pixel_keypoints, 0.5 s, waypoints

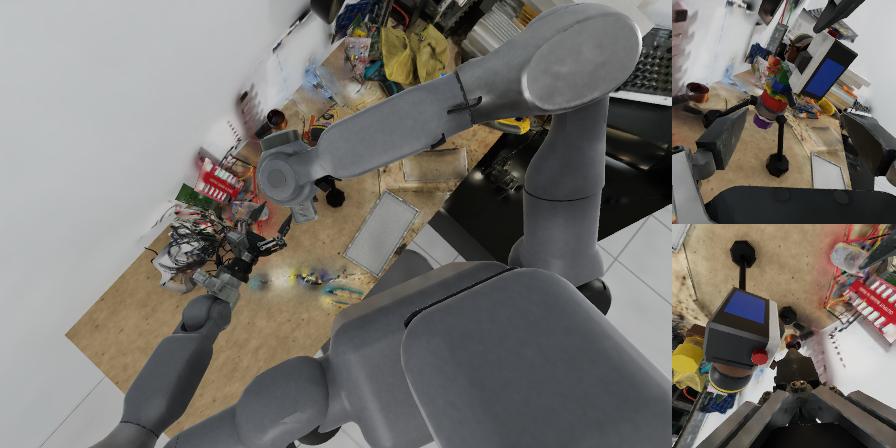R -99 -136 797, -11 -21 97, -95 30 -4, 0. L -142 -38 856, 50 -83 23, 80 35 -48, 87. Camera 1094, 0 -12 -99

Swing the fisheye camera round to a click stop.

R458417509462410507454414508 L416539500460489498426466502
